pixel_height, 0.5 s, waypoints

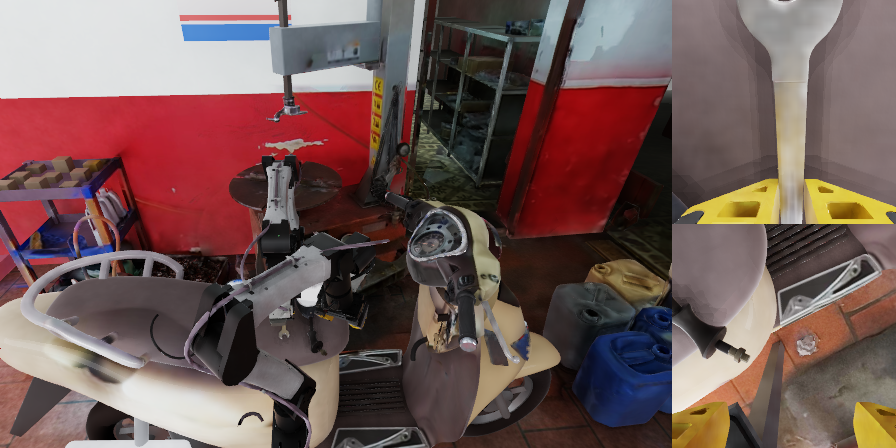R 17 657 624, 9 97 24, 93 0 -38, 53. L -145 770 753, 0 100 -2, -99 0 -11, 9. Camera 817, 0 53 85, 100 0 0

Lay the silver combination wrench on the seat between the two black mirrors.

R343319161500500500501 L283315032505502499491
